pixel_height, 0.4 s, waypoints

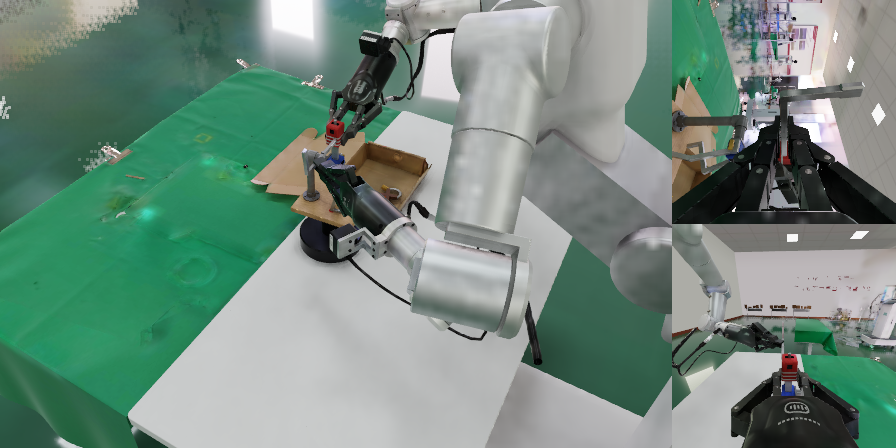R 4 730 1050, -43 34 -84, -89 0 45, 30. L -26 714 930, -55 0 83, 1 -100 0, 7. Camera 1033, 0 68 73, 100 0 0

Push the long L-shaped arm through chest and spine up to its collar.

R337139295501499499486 L317164319500501501493
